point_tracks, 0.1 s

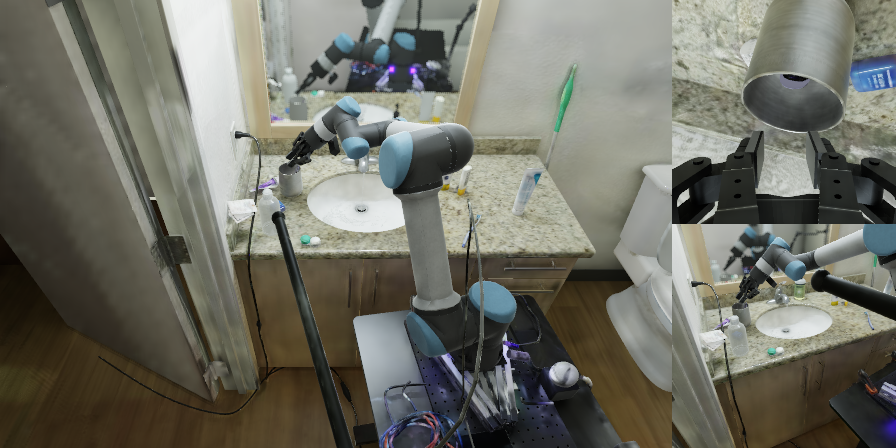R -155 -225 1498, -70 50 51, 16 81 -57, 29. Camera 1015, 1 -73 -69
0: (314.7, 138.6, 1.437)
1: (290.7, 154.2, 1.512)
2: (292.1, 164.4, 1.484)

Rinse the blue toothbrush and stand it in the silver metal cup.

0: (314.6, 133.9, 1.424)
1: (290.3, 149.7, 1.499)
2: (291.7, 159.9, 1.472)
